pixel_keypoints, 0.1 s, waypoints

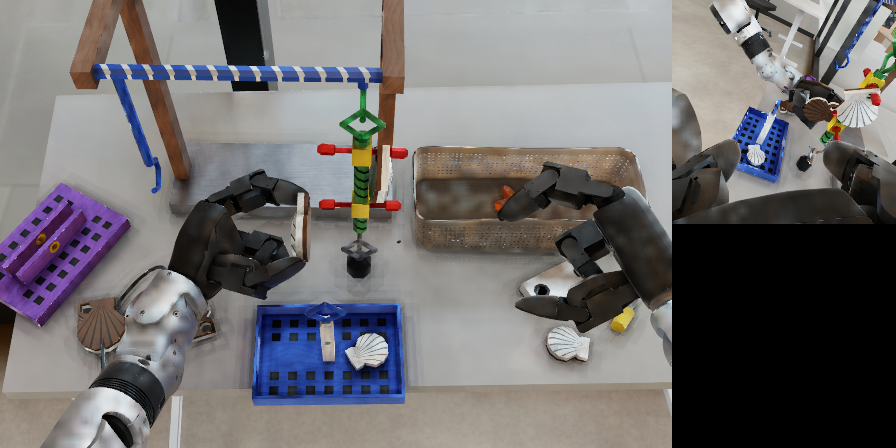R 146 26 602, -94 20 26, -16 -97 19, 61, tips -25 62 126, -23 132 118, -53 60 56. L -37 5 697, 95 -10 -28, 4 -90 44, 56, tips 5 49 129, 6 115 134, 42 40 58. Camera 702, -2 -55 -83

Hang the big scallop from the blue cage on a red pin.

R837501500691626500669470501t500501500i500499500m500500500 L353523497470483486468531513i500500500
